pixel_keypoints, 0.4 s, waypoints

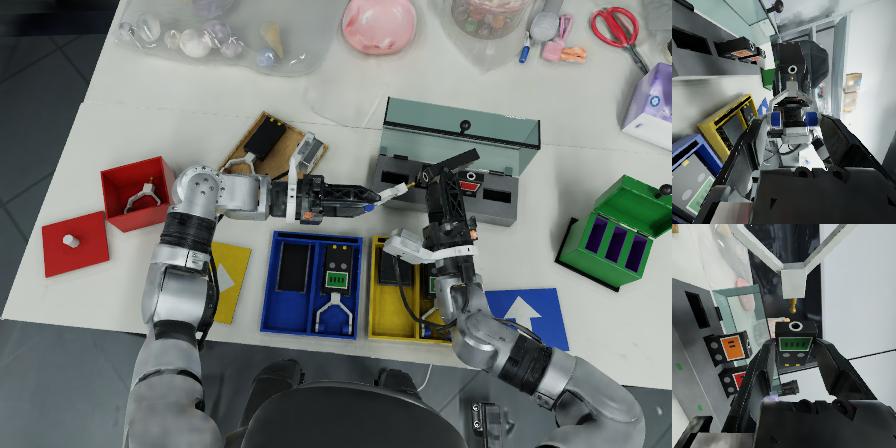R 143 -61 605, -12 -97 20, 14 -21 -97, 40. L 44 -28 591, 99 5 10, 11 -16 -98, 54. Camera 692, 0 -35 -94

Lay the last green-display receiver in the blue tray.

R615564509593442493604428509 L443462500537461508529476491
